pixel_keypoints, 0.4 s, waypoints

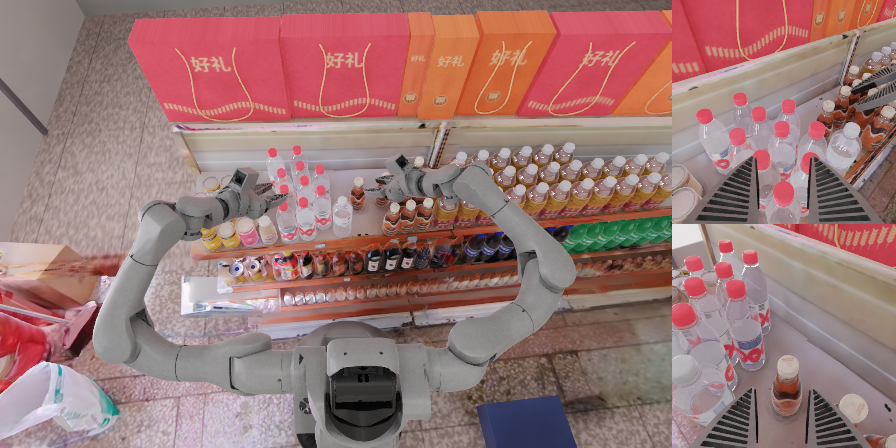R 122 -123 1299, -51 -5 86, 68 -64 37, 52. L -173 -94 1161, 44 -24 87, 83 48 -29, 52. Camera 1267, -1 -50 -87

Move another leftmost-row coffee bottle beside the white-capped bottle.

R595467480560486473571458480 L416463500452462499431443501
